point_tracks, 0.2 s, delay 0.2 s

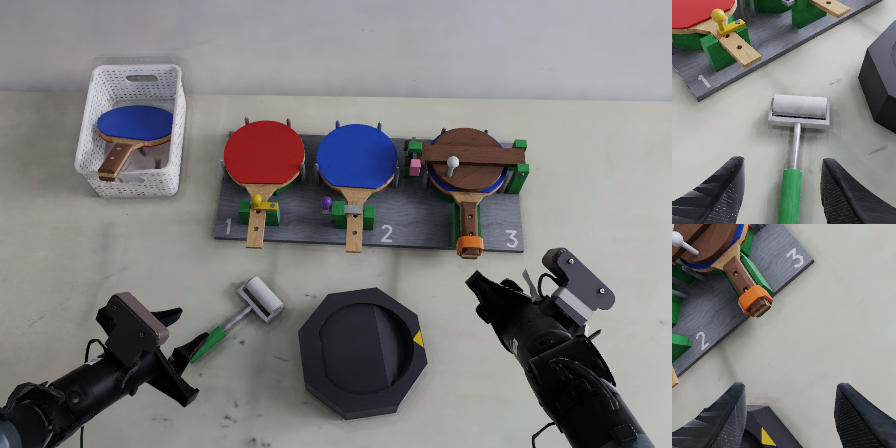R 214 104 804, 3 -15 99, 73 67 8, 49. L -199 140 872, 52 -31 80, 75 62 -24, 45. Camera 946, 0 -46 -89
0: (539.0, 340.9, 0.685)
1: (491.8, 290.2, 0.801)
2: (531.8, 327.4, 0.807)
10: (114.1, 373.8, 0.777)
11: (202.5, 345.8, 0.864)
12: (168.6, 313.4, 0.880)

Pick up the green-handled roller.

done
